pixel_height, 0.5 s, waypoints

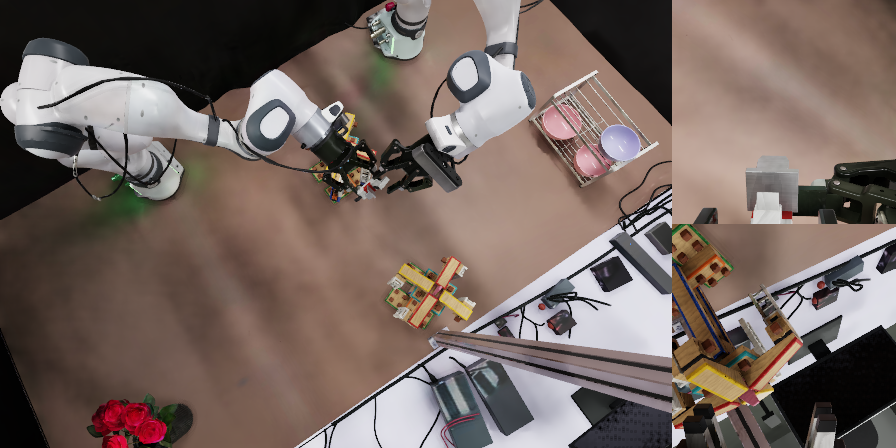R 77 915 311, 69 50 -52, 72 -50 48, 60. L 110 866 302, -69 67 -27, -69 -51 51, 48. Camera 1329, 0 97 23, 100 0 0

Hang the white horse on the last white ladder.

R368185414500500500460 L384182462500500500496
